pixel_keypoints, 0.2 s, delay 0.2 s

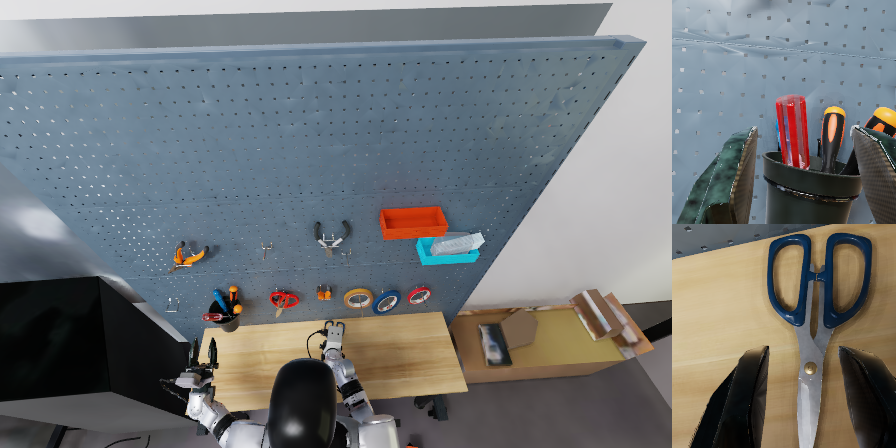R -18 436 1045, -6 2 100, 99 11 6, 37. L -386 348 835, -3 -98 22, 100 -4 -6, 45. Camera 1145, -1 -66 -75

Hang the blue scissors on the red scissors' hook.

R494694507488682506501685501 L367743500382676500358677500
